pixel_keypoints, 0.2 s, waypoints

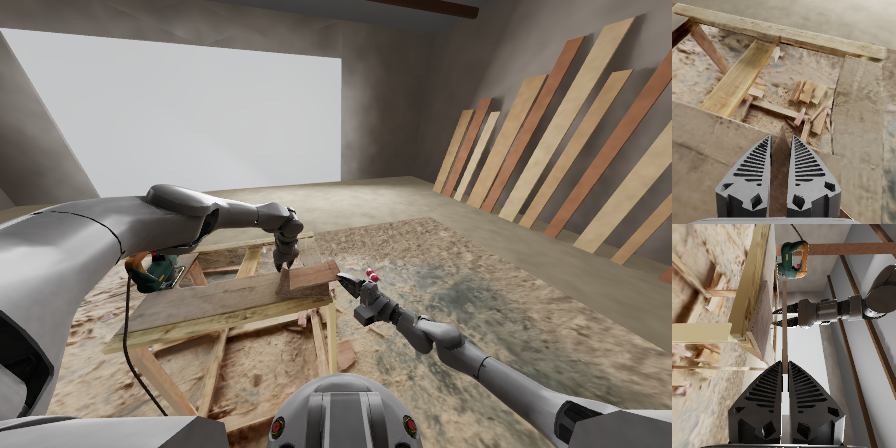R 18 215 759, -70 -31 64, 0 -90 -44, 9. L -245 205 881, -25 64 72, 82 -25 51, 35. Base. Camera 1338, 0 -89 -46

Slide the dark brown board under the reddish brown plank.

R528604500504582497505577504 L450545500455561505439569494 B500500500
